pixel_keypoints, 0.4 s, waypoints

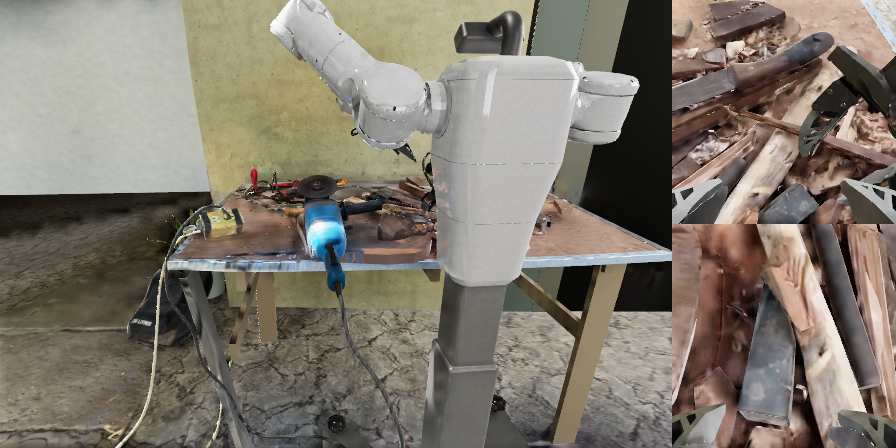R 298 -57 1124, -17 47 87, 77 -48 42, 54. L 234 -205 1118, 71 67 22, -11 41 -90, 53. Camera 402, 0 -94 -33

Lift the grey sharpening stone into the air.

R613445493590486495603472491 L549359500576407496575396504
